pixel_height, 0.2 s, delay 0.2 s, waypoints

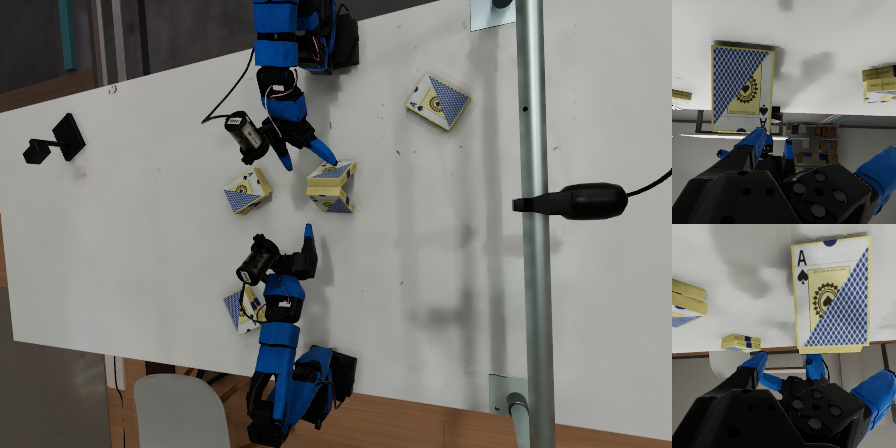R -279 543 57, -14 62 -77, 98 -1 -18, 84. L -281 548 -56, -6 59 80, -100 3 -9, 84. Camera 645, -36 93 -7, 93 36 0

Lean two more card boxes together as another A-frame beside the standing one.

R263176103532539478501 L266260085459481506501
